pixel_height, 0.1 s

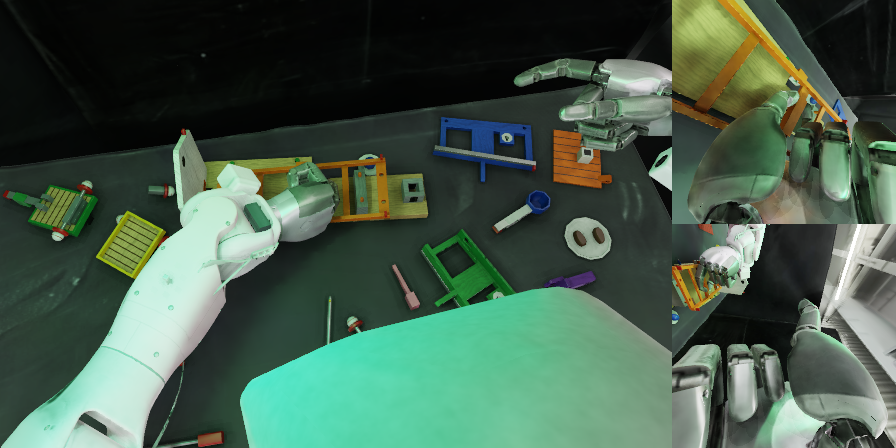R 246 486 370, -96 13 -24, 13 -56 -82, 95, tips -61 -42 198, -63 -158 198, -25 -78 97, -5 -81 91, 14 -86 82. L -38 724 407, 6 47 88, 99 -13 1, 14, tips -43 82 193, -43 105 193, -27 76 99, -5 78 94, 13 84 84. Camera 799, 0 91 42, 100 0 0

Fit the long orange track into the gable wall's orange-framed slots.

R546110313500500500501 L310179072498498501486t500500500i500500500
